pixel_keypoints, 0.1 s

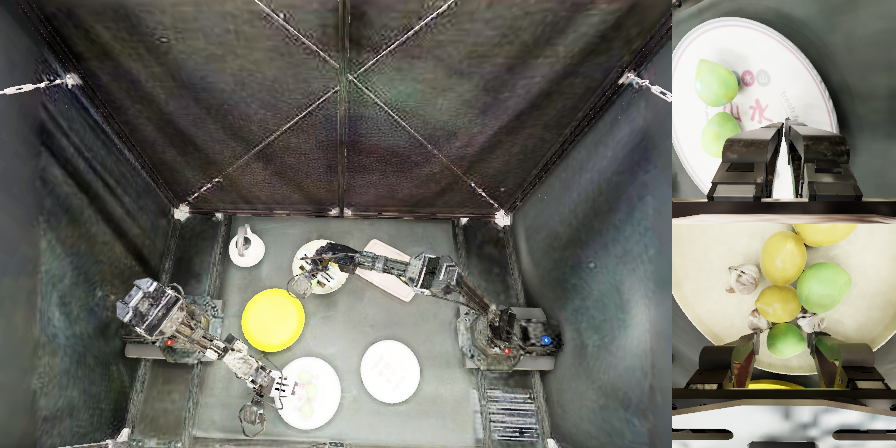R -79 180 1276, -29 49 83, 76 64 -11, 50. L -137 498 1132, 41 60 69, -87 3 49, 0. Camera 1252, 0 -45 -89

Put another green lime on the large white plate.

R486561503468571503485593502 L432729505449747506455748506
